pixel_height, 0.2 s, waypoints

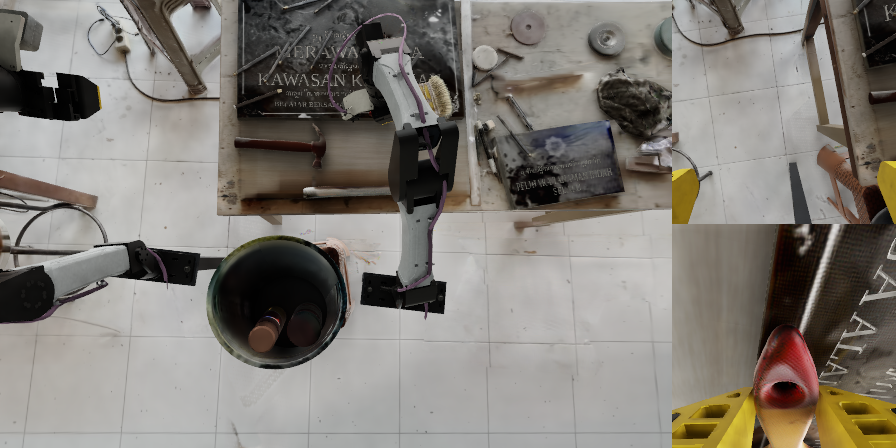R 161 784 389, 28 96 6, -23 1 97, 30. L -420 500 267, 7 89 45, 99 -2 -12, 94. Camera 817, 4 99 11, 100 -4 0

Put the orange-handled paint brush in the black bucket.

R386107045500500500470 L060092317500500500501
